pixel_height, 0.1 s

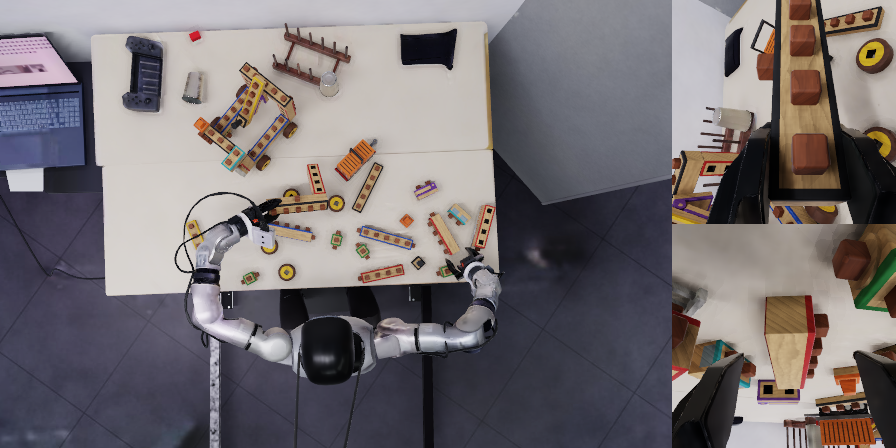R 359 1450 -26, -25 86 44, -87 0 -49, 63. L -151 1284 103, 75 48 47, -5 74 -67, 31. Camera 1505, 0 100 5, 100 0 0

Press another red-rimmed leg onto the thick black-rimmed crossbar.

R455254043500499499500 L278207221500500500469
